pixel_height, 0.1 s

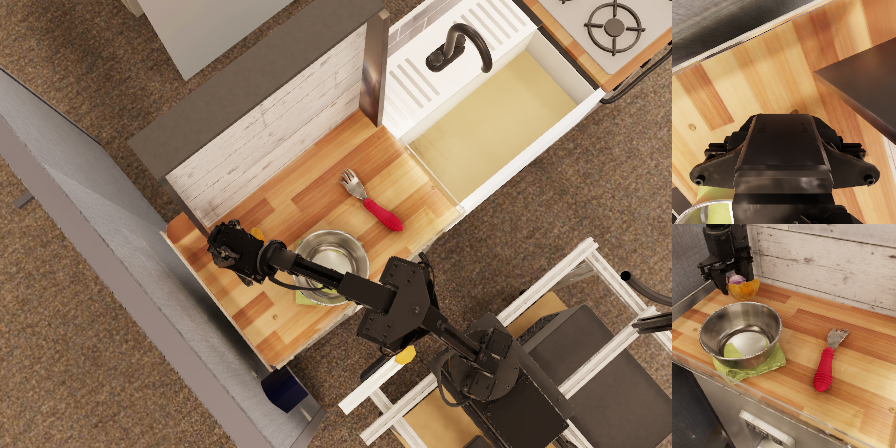R -134 1148 184, 0 100 1, -28 0 96, 33. Camera 1194, 1 98 20, 100 -1 0

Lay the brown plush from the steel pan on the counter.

R245260034499499499467
